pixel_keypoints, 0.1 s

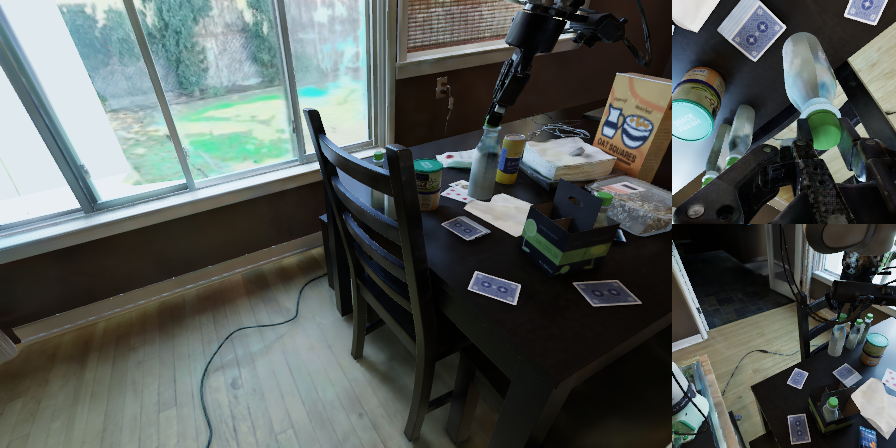R 293 -199 604, -18 79 58, -32 51 -80, 25. Camera 485, -7 -84 -54

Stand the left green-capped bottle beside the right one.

R658246554631342539629347575
